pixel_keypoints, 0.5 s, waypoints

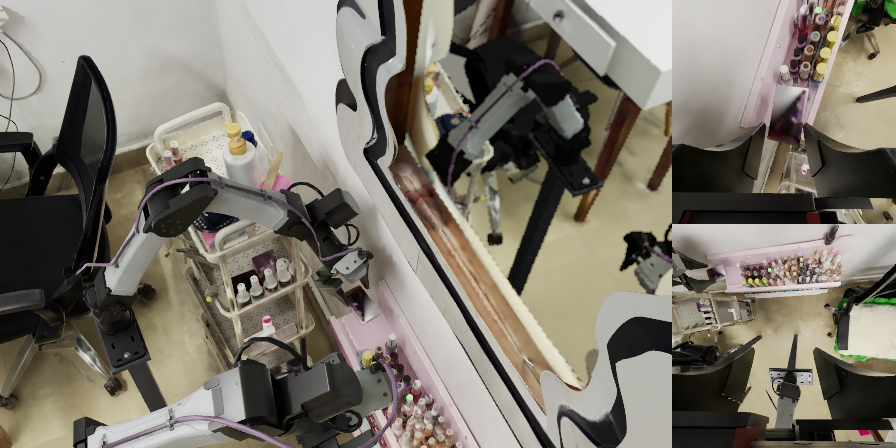R -8 296 1100, 49 21 85, 37 83 -42, 87. L 42 144 1552, 59 79 17, -74 61 -29, 54. Camera 1475, 0 -59 -81

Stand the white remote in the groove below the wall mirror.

R425798514472707487494811518 L463534447488619420507598432
